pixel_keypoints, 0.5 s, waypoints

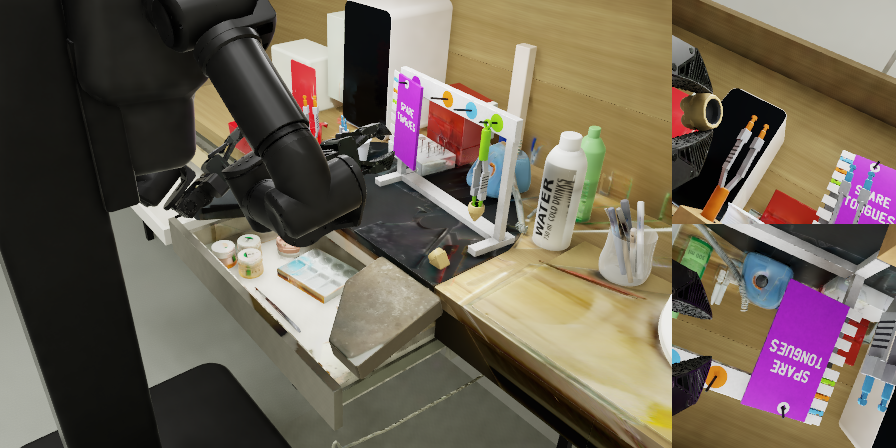R 113 -165 1305, 74 -29 60, -19 -96 -22, 35. L -179 -219 1521, 65 -71 27, 63 71 32, 33. Camera 737, -1 -85 -52

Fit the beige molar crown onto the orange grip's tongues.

R490398511526395525529355511 L384386502425343493420333495
